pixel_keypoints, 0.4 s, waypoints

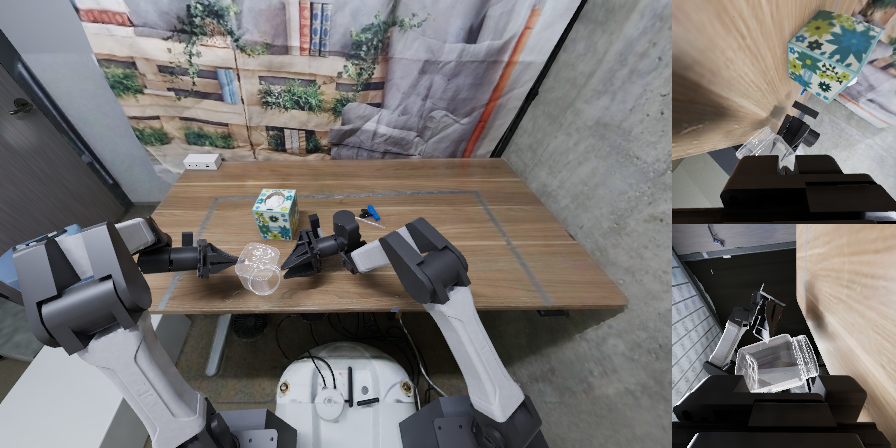R -122 119 617, -94 25 -21, 6 76 65, 31. L -237 91 608, 84 1 54, 11 -98 -15, 0. Camera 627, -1 -69 -72

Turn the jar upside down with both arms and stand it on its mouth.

R496544516449548536452565527 L351569511408560509407573506
